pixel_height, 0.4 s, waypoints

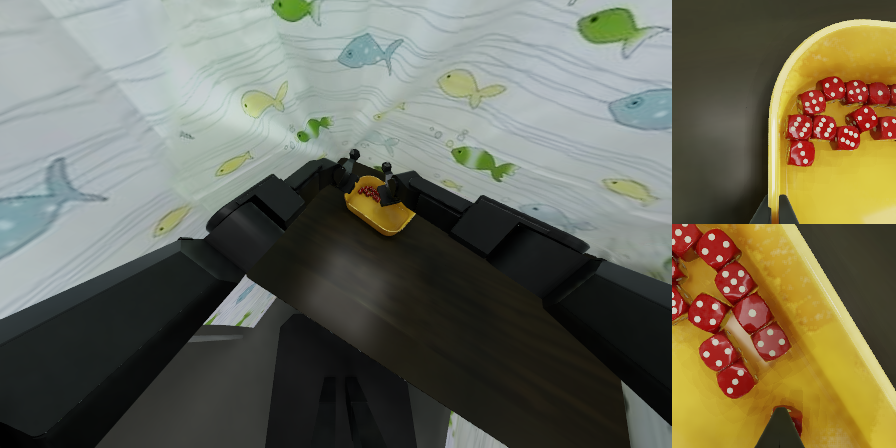R 192 568 433, -5 94 35, 97 -5 26, 0. L 65 548 479, 49 81 32, 73 -18 -66, 3. Base. Camera 598, 0 87 50, 100 0 0

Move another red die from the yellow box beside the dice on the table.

R393205029501517500528 L352187050500500500497 B500500500
